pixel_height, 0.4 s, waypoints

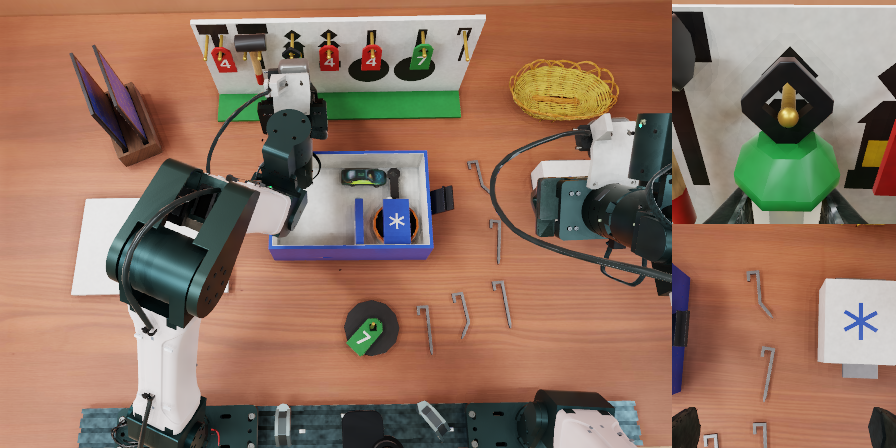R 283 579 226, -2 87 50, 100 0 4, 81. L -75 673 472, -2 11 99, 100 -1 2, 29. Camera 795, -1 95 32, 100 1 0

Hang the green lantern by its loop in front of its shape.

R569198216500500500499 L295072118501499500471
